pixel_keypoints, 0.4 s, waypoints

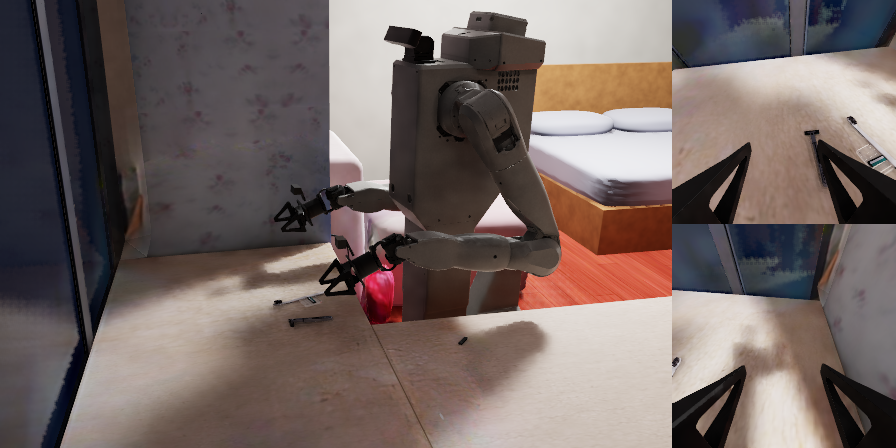R -181 -1 2137, -89 42 -18, -34 -33 88, 89. L -26 164 1702, -88 47 -4, -18 -24 95, 80. Camera 876, 0 -94 -34

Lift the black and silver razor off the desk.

R478477500450507502441493498 L519559494484590506480602510
